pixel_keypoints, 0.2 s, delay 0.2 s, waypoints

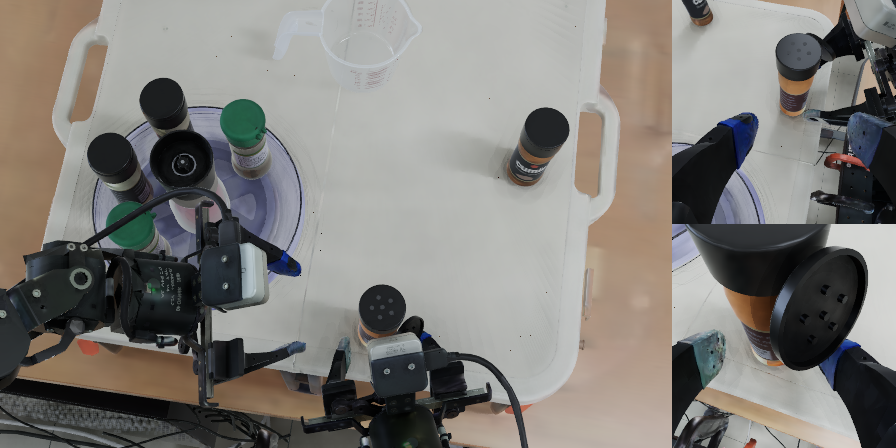R 41 107 882, -16 -67 73, 98 -17 6, 56. L -34 71 794, 85 11 52, 6 95 -30, 59. Camera 911, 0 -30 -96

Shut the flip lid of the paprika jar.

R581877484516736487591716486 L327612500463699499458553501
